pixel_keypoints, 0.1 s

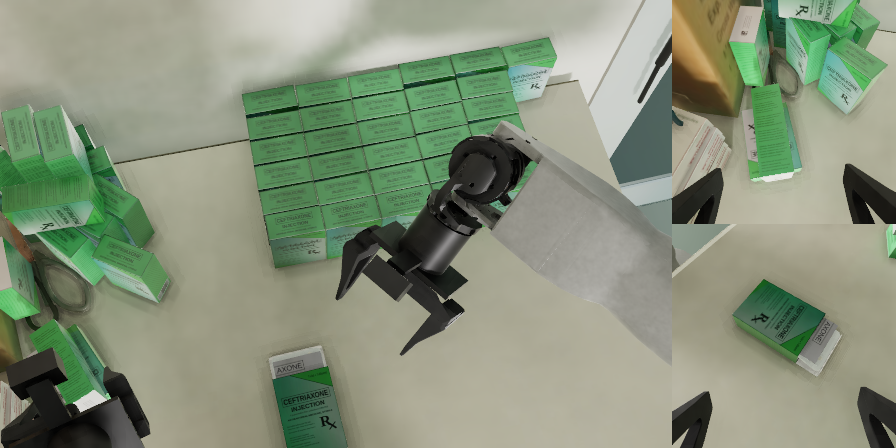R 44 102 912, -51 76 40, -74 -62 25, 89. L -263 172 842, -33 -38 87, 90 -39 17, 75. Camera 1002, 0 -39 -92

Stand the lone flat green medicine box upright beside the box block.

R550515508555687512466622500 L255861503289726502204784504
